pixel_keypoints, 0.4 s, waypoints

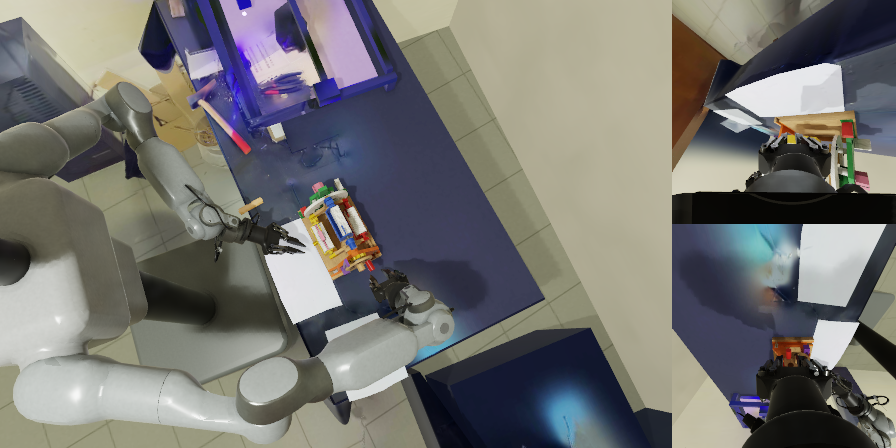R 110 134 1185, -24 -21 95, -89 45 -12, 33. L -97 72 1292, 85 31 43, 10 -89 44, 20. Camera 1344, 0 -25 -97

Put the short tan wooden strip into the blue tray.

R557599500551567500531583500 L404469514440498504438508498
